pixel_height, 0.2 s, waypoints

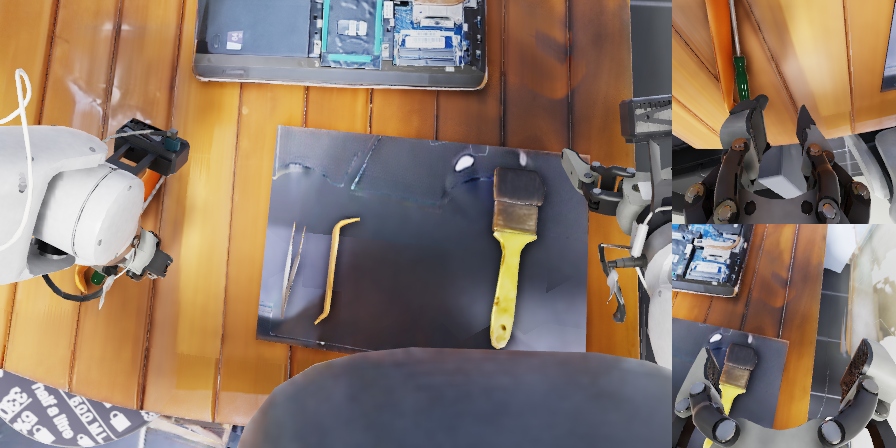R 293 802 275, -7 56 83, 99 -3 10, 121. L -209 879 171, 1 100 0, 91 -1 -41, 25. Camera 953, 0 97 23, 100 0 0

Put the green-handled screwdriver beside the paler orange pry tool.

L097263072501500501499
